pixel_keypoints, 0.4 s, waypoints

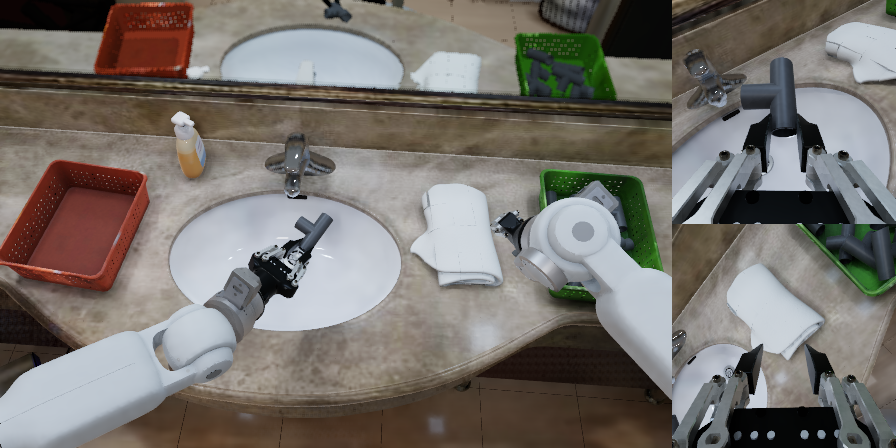R 280 28 948, 3 4 100, 65 76 -5, 46. L -54 39 1016, 47 -43 77, 80 58 -16, 23. Camera 1001, 0 -56 -83

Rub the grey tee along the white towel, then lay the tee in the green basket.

R642541478604512477632561484 L504598470544557474536546471
